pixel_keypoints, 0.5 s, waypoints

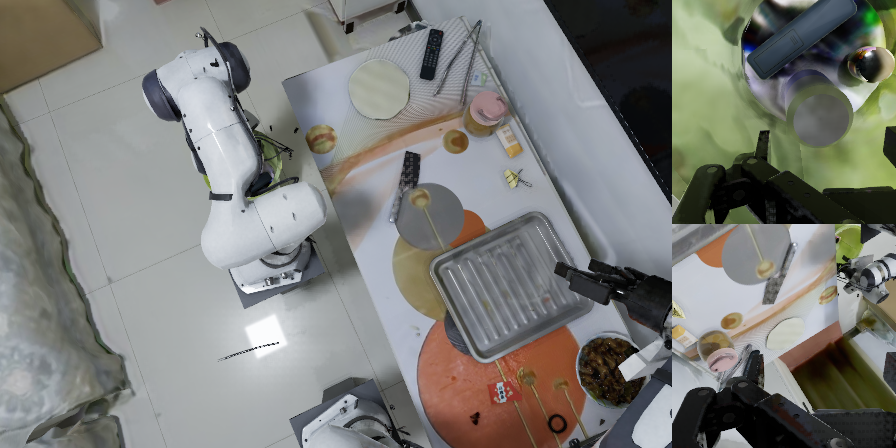R 408 71 758, -45 -34 83, -88 2 -47, 88. L -320 -245 1564, 0 21 98, -100 4 -1, 82. Camera 1194, 0 -21 -98

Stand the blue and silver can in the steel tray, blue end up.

R813584505753532500718548492 L403378500397398500424397500
